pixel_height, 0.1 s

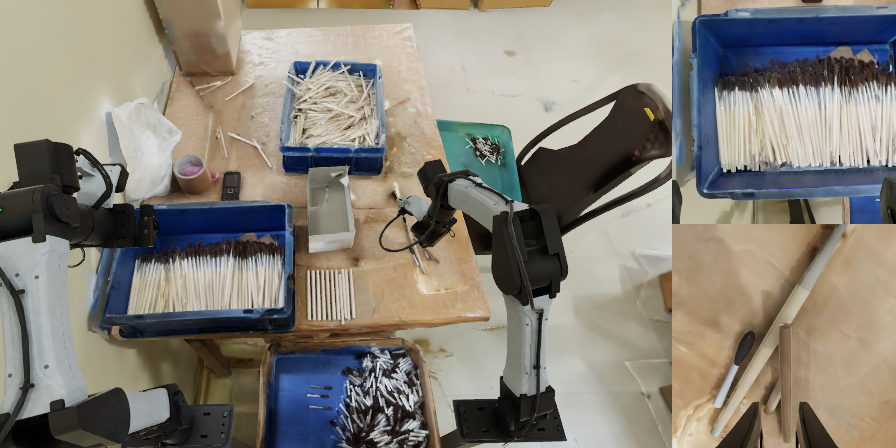R 235 899 535, -6 100 4, 73 1 69, 19. L -358 596 376, -1 88 48, 100 -1 4, 98. Camera 950, 1 84 55, 100 -1 0

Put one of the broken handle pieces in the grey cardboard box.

R423244033502500501501 L125230355500500500501
